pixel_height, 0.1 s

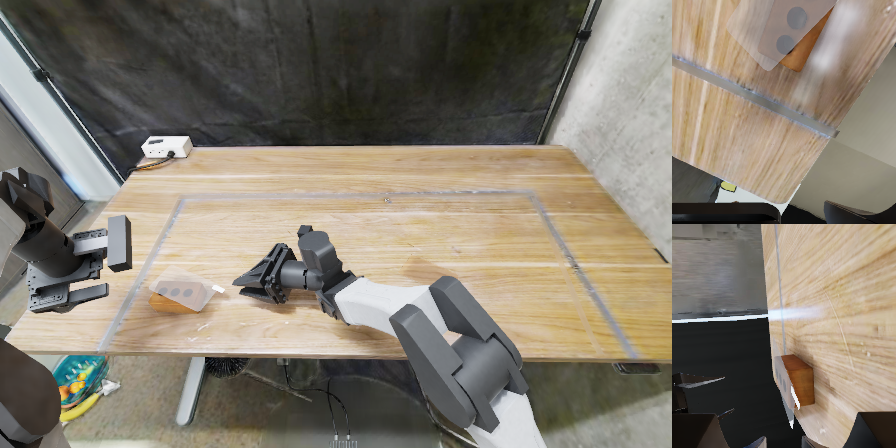R -204 555 348, -93 23 27, 22 97 -7, 29. L -491 477 299, -16 97 18, 33 22 -92, 74. Camera 627, -1 73 69, 100 2 0

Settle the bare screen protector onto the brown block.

R241287076500499501501 L064289150
